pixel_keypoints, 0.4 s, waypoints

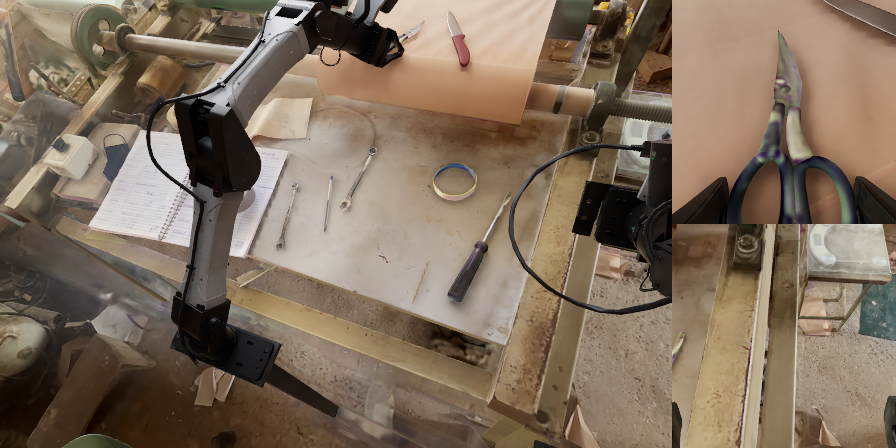R 389 -21 520, 41 -26 87, 91 20 -37, 98. L 102 -357 802, 70 -15 70, 64 57 -51, 61. Camera 700, -21 -51 -83

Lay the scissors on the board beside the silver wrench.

R826514500745463502853490498 L513230517563261522542245513
